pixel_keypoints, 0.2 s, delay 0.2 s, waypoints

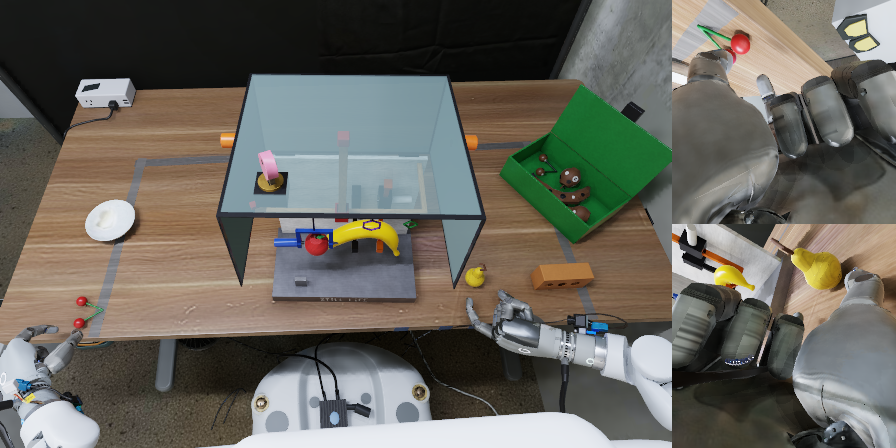R 317 150 882, -25 -75 62, 97 -16 19, 59, tips -69 -132 231, -68 -203 231, -28 -145 132, -7 -147 129, 13 -153 122. L -528 211 829, 5 -5 100, -100 -7 5, 32, tips -68 147 218, -68 188 219, -33 152 123, -12 153 120, 8 160 113. Camera 868, 0 -51 -86

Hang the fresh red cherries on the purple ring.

R681688500637612501668603499t500500500i500500500r500500500 L196681545229650539255653538t500500500i500500500r500500500
